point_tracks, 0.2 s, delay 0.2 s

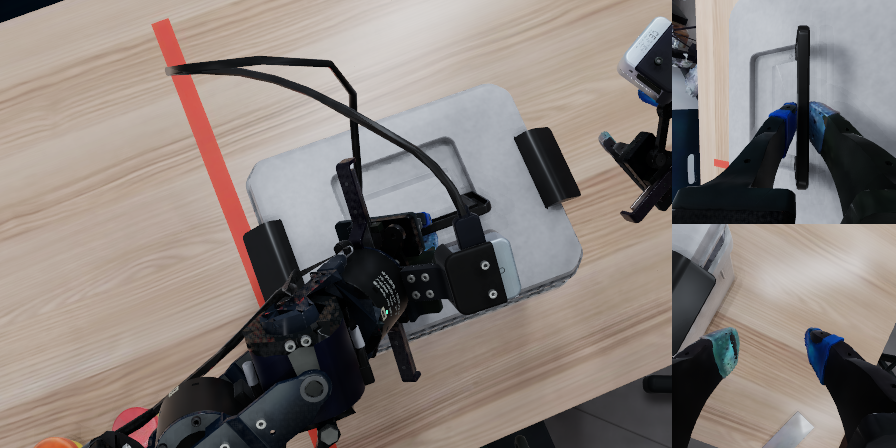R 238 -86 684, -35 -23 91, 65 -75 6, 44. L 66 3 644, 43 -39 82, 29 91 28, 7. Camera 817, 0 -26 -96
0: (743.7, 139.0, 0.575)
1: (602.4, 147.5, 0.682)
2: (651.7, 89.3, 0.686)
10: (359.1, 300.0, 0.546)
11: (426.8, 244.3, 0.648)
12: (417.5, 212.1, 0.640)

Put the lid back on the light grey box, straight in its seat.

0: (744.9, 141.5, 0.577)
1: (604.3, 149.9, 0.684)
2: (652.6, 92.5, 0.687)
10: (358.8, 301.4, 0.549)
11: (425.1, 241.2, 0.650)
12: (418.3, 217.7, 0.644)
